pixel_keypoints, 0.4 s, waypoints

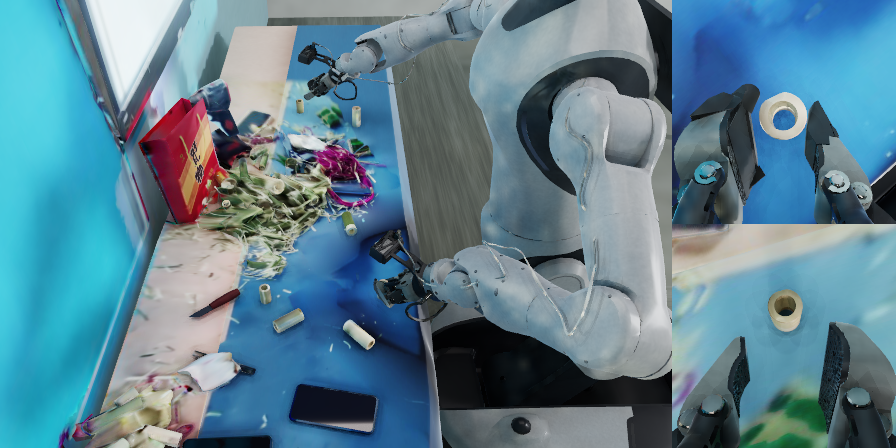R -84 -412 1752, -72 31 62, 33 -64 70, 41. L 105 135 1179, -58 17 80, 63 -52 57, 23. Camera 942, -1 -74 -67

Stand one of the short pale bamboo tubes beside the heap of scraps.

R501279500471312502476300498 L537517573508521565498534570
